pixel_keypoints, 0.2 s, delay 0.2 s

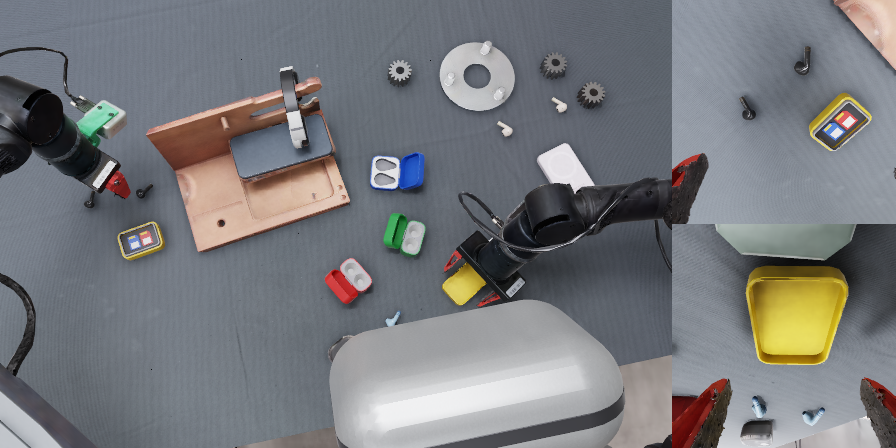R 208 99 987, -31 48 82, 66 73 -17, 67. L -359 -71 916, 0 24 97, 86 50 -12, 98. Camera 1024, 0 -25 -97

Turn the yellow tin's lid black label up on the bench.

R668540499610558500649621498 L229387500296460500231401500
